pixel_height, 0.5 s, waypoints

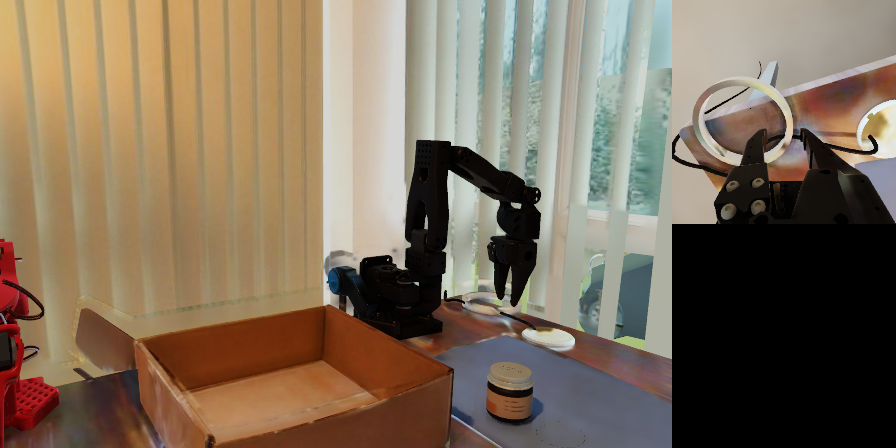R 260 236 807, 0 100 0, 30 0 -95, 26. Camera 265, 0 16 99, 100 -1 0

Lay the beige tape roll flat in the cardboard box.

R506304016500500500499
